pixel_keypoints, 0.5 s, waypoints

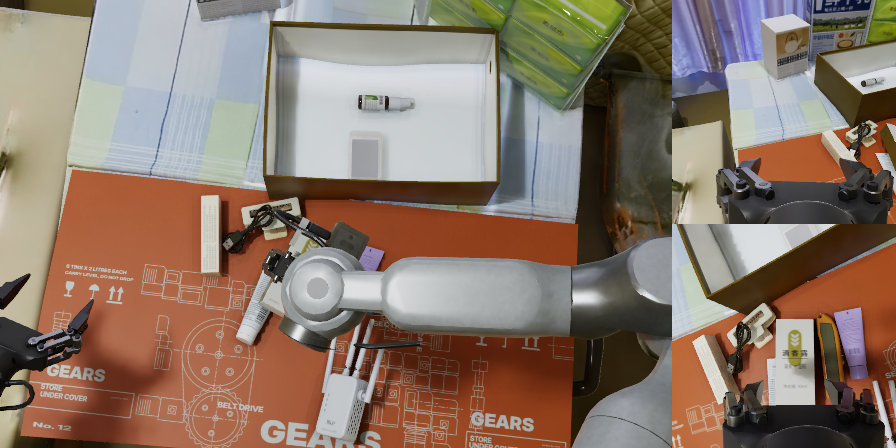R -49 71 1241, -14 -1 99, 88 46 13, 71. L -348 84 1124, 30 -56 77, 93 36 -10, 89. Camera 1329, 0 -26 -97

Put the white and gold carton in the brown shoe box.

R472589528433558525492604525
